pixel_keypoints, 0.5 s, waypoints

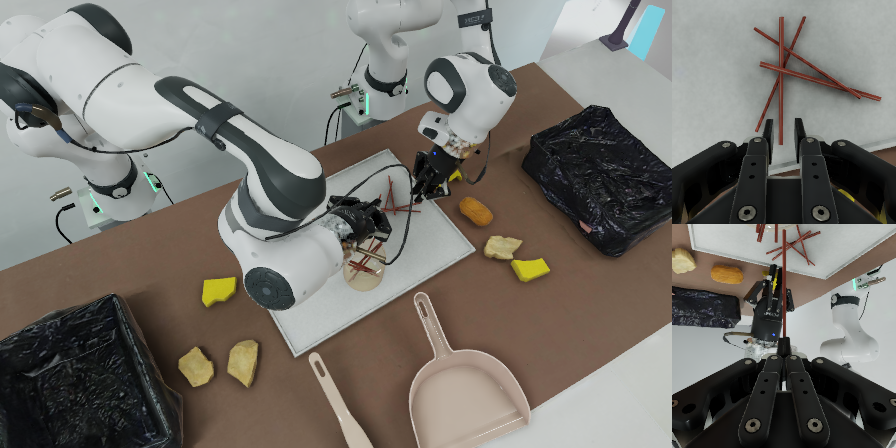R 74 -35 872, 47 -34 81, -83 -49 27, 2. L 197 -71 1120, -33 58 75, -32 -81 49, 21. Camera 961, 0 -52 -85

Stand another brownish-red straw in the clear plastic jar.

R503543570535511563528505562 L604414515577454512582470515
